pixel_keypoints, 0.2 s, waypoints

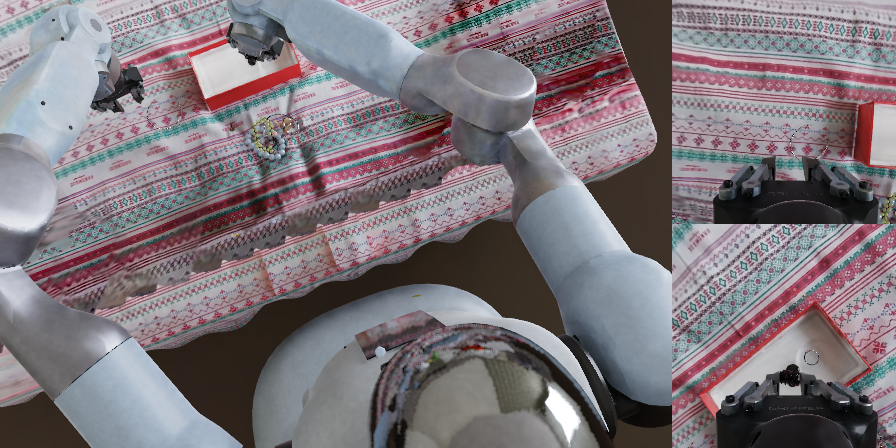R -150 -302 1302, -16 2 99, 94 31 15, 22. L -346 -202 1227, -2 10 99, 90 -44 6, 29. Camera 1307, 0 -15 -99

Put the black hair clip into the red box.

R422223505413247506423253503 L275291500310312500282332500
